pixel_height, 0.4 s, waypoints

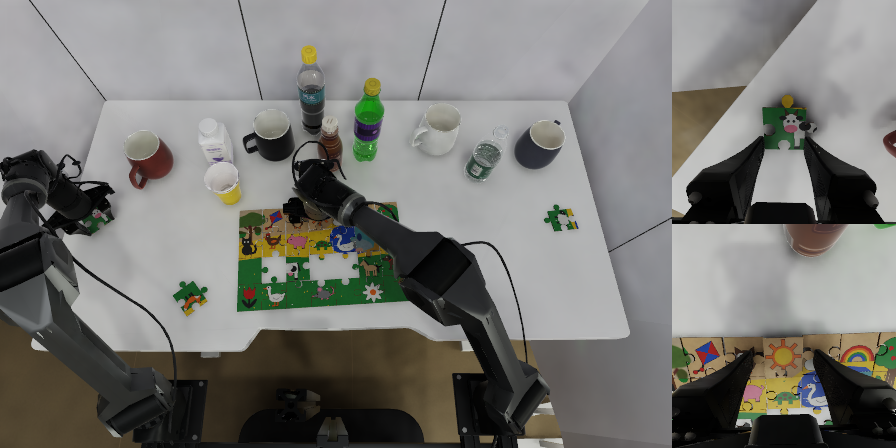R -32 832 380, -1 98 20, 100 -1 5, 77. L -518 829 360, 0 100 -1, 73 1 68, 49. Camera 850, 0 92 40, 100 0 0

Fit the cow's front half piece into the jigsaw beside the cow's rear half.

R320215018501500501495 L094219034501501501494
